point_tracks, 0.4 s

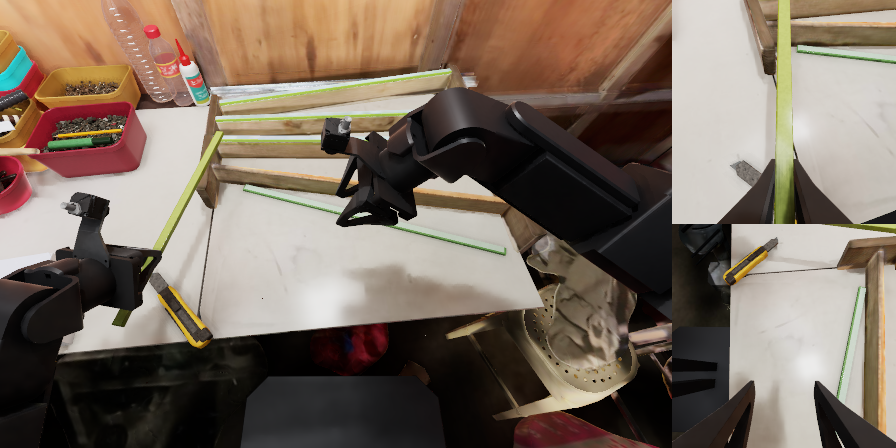R 12 -24 412, -64 41 65, -1 -85 52, 46. L -277 48 445, 14 -22 97, 98 13 -11, 13. Base. Camera 535, 0 -52 -85
0: (415.2, 158.0, 0.334)
1: (345.4, 226.8, 0.395)
2: (344.1, 187.4, 0.429)
10: (69.7, 291.3, 0.329)
11: (160.5, 258.0, 0.443)
12: (140.1, 254.8, 0.447)
base: (0.000, 0.000, 0.000)

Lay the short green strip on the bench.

0: (415.2, 158.1, 0.333)
1: (345.0, 226.8, 0.394)
2: (343.9, 187.1, 0.429)
10: (86.5, 275.9, 0.337)
11: (182.9, 255.9, 0.444)
12: (173.5, 249.9, 0.450)
